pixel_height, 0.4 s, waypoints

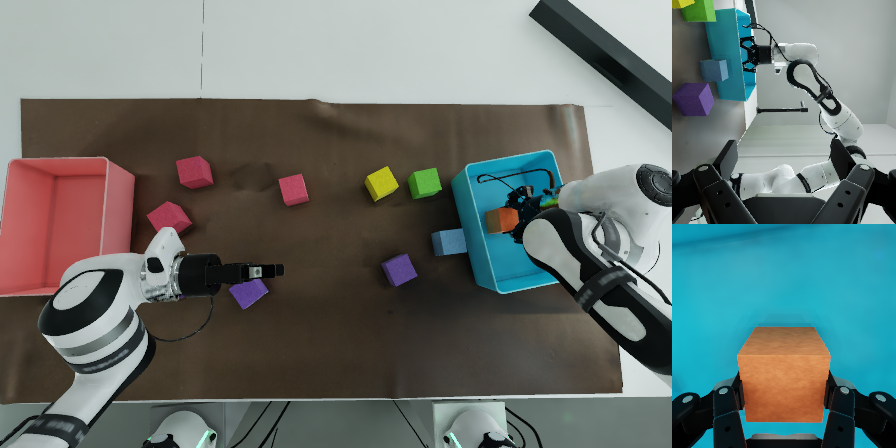R 470 722 108, -2 100 0, 6 1 -100, 62. L -85 507 -16, 100 1 6, 1 -100 0, 88. Camera 772, 3 99 13, 100 -3 0

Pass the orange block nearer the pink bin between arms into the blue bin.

R509224050499500498526 L281270264500500500500
